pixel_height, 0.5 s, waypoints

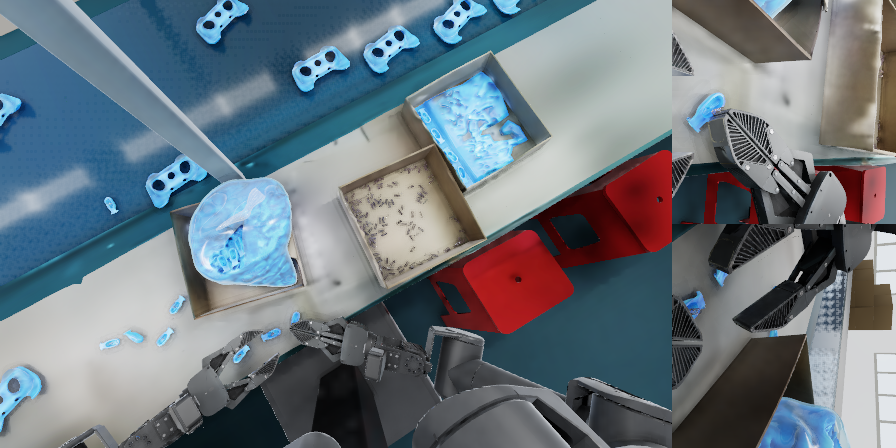R -91 664 -116, -97 18 18, 19 0 98, 3. L -149 646 -152, 69 53 49, 58 0 -82, 54. Camera 701, -1 99 16, 100 1 0

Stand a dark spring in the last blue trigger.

R297324029500500500497 L267345055500500500501
